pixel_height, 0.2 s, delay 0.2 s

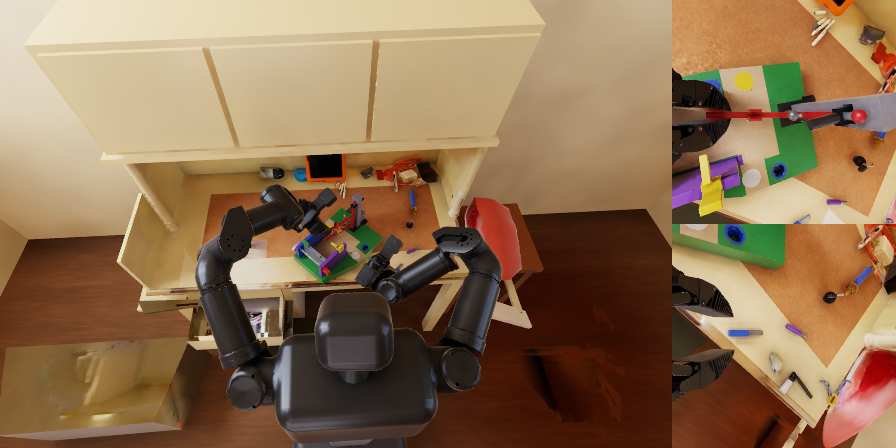R 186 1177 585, 40 81 43, 75 -2 -67, 38. L -49 1138 726, 37 89 26, 58 0 -82, 7. Camera 1249, -1 83 55, 100 1 0

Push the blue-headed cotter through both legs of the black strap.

R393270063501500499499 L327231111500500500493
